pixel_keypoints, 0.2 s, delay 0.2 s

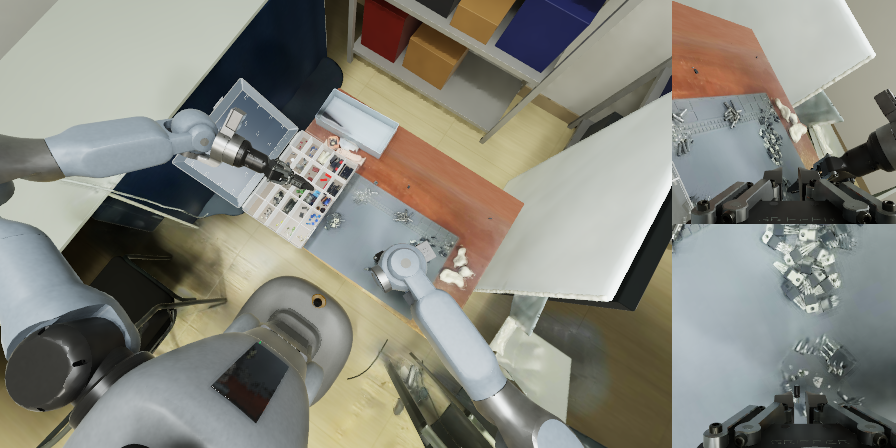R 139 135 851, 1 17 99, 47 87 -15, 10. L -67 -95 726, 87 40 29, 8 47 -88, 13. Camera 896, -1 -18 -98

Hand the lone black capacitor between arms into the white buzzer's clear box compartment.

R552564513544560511547569512 L431414500474448505474443495
